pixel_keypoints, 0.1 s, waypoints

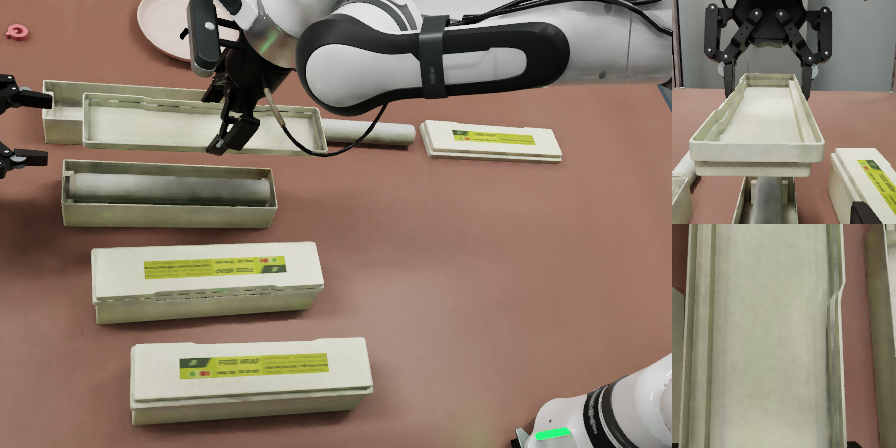R -174 -135 874, -57 48 67, -18 -87 47, 80. L -371 -122 814, 91 6 40, 16 86 -49, 89. Camera 892, 32 -51 -80

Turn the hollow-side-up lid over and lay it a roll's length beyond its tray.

R415274503376382513372331492 L124333487215394484217295482
